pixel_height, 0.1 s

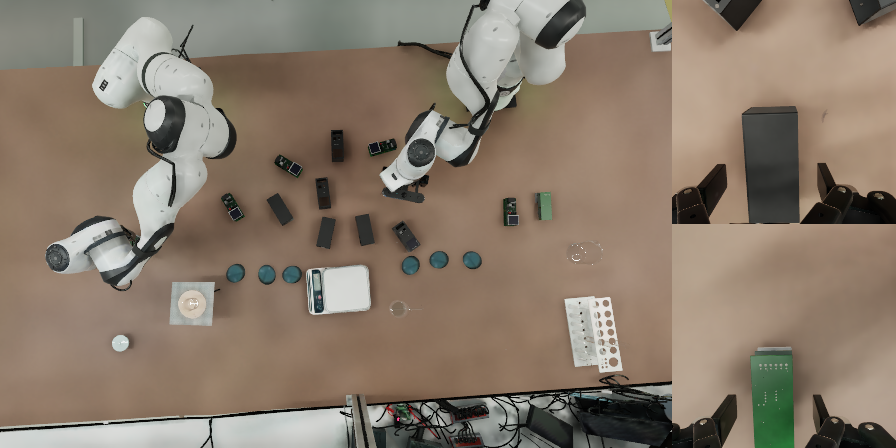R -649 1485 79, 6 99 10, 90 -1 -44, 69. L 215 1486 301, 0 100 1, -98 -1 20, 77. Camera 1525, 0 99 11, 100 0 0

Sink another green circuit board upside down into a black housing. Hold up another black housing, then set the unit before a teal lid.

R129250040500499501499 L400184034498500499501
